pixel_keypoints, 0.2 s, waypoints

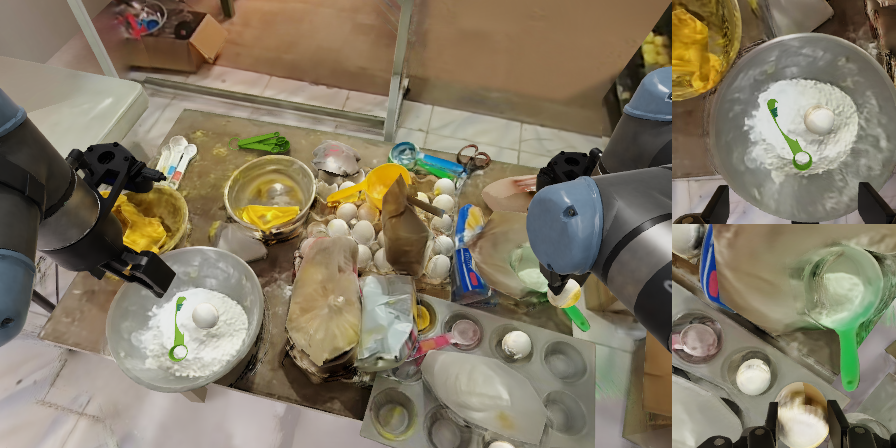R 340 86 635, 4 67 74, 95 -26 18, 37. L -270 78 573, 2 51 86, 95 25 -17, 88. Camera 741, 0 -56 -83

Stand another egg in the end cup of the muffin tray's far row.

R790604502746673509758667497
